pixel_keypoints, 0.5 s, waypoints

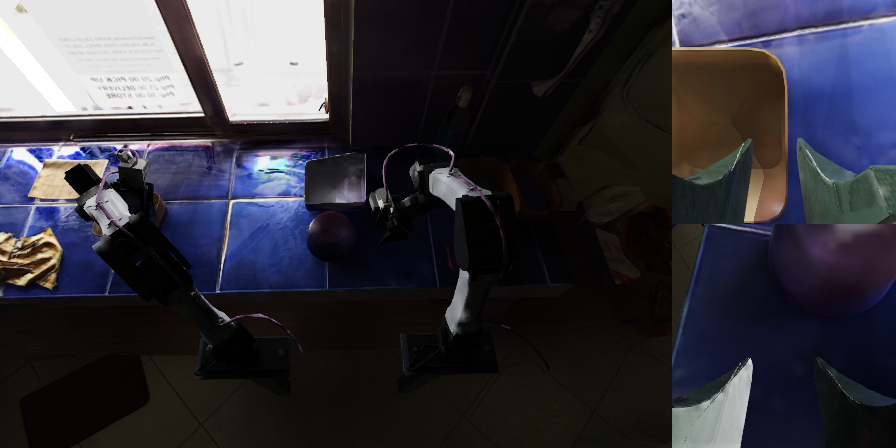R 117 25 1015, -79 46 41, -24 -84 49, 47. L -507 -35 1020, 2 -18 98, 99 14 1, 34. Camera 983, -1 -48 -88

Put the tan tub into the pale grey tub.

R583482499547532498540496502 L292500525326493522310489524
